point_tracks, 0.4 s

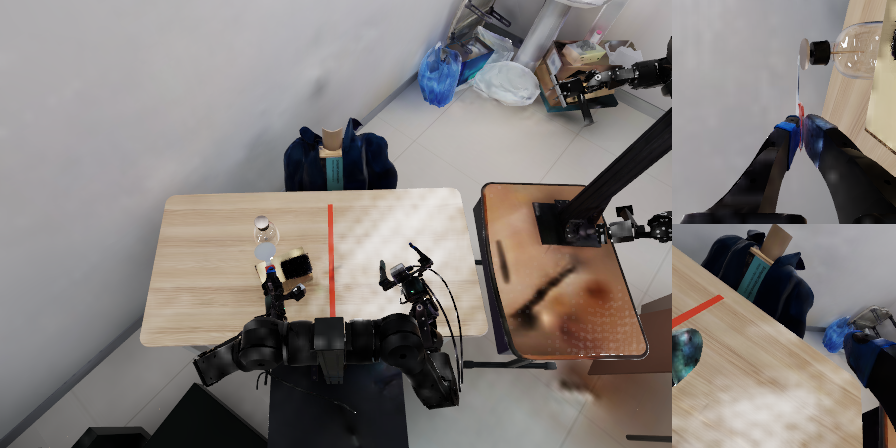R 184 89 1192, -31 -78 54, 81 -52 -28, 94. L -206 144 1243, -18 -81 55, 2 56 83, 3. Camera 1366, 0 -46 -89
0: (412.7, 287.2, 1.127)
1: (380.5, 262.4, 1.208)
2: (412.3, 243.7, 1.176)
10: (274.9, 304.3, 1.176)
11: (272.0, 270.9, 1.252)
12: (270.8, 267.6, 1.233)

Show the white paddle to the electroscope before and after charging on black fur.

10: (280.4, 319.4, 1.193)
11: (275.6, 285.5, 1.266)
12: (274.7, 282.9, 1.249)
